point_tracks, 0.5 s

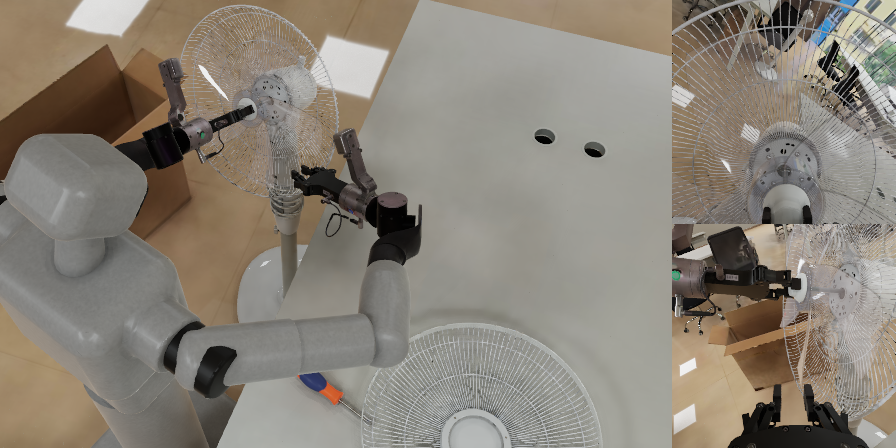R -72 -107 1686, -71 -37 60, 70 -40 59, 22. L -209 -246 1756, 50 -38 78, 78 -20 -60, 32. Camera 1505, 0 -57 -82
0: (342.4, 193.4, 1.614)
1: (294.7, 177.2, 1.673)
2: (309.3, 170.0, 1.698)
10: (207.5, 128.4, 1.663)
11: (249.9, 109.5, 1.741)
12: (233.3, 116.2, 1.772)

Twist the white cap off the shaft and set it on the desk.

0: (342.4, 193.3, 1.614)
1: (294.8, 177.1, 1.673)
2: (309.1, 170.0, 1.698)
10: (205.1, 129.1, 1.660)
11: (241.5, 110.2, 1.746)
12: (237.6, 116.4, 1.759)
